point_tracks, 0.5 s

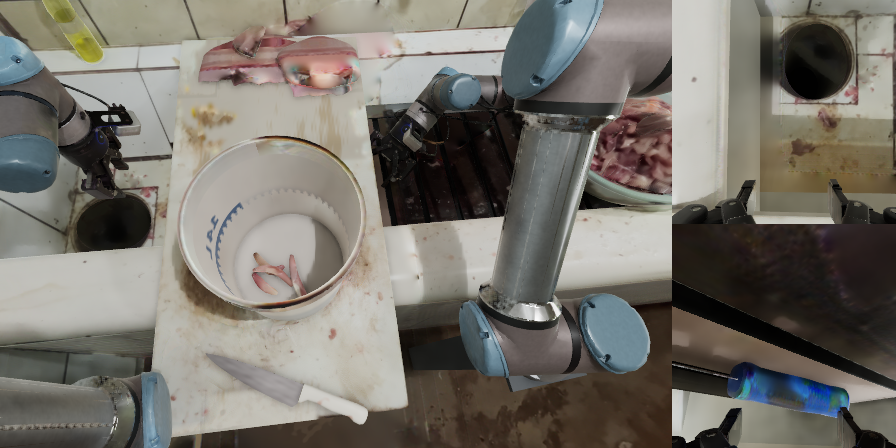R 95 -127 953, -63 75 21, 71 66 -23, 78. L -447 -90 740, -5 38 92, -10 -92 38, 61. Camera 758, 5 -38 -92
0: (401.5, 140.4, 0.927)
1: (358.3, 164.9, 0.964)
2: (385.2, 187.9, 0.941)
10: (86.2, 146.7, 0.629)
11: (123.1, 163.8, 0.755)
12: (117.9, 197.8, 0.725)

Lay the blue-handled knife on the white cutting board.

0: (388.7, 141.9, 0.943)
1: (352.7, 175.6, 0.966)
2: (385.4, 191.1, 0.961)
10: (86.2, 146.8, 0.630)
11: (123.2, 163.9, 0.755)
12: (118.0, 197.8, 0.725)
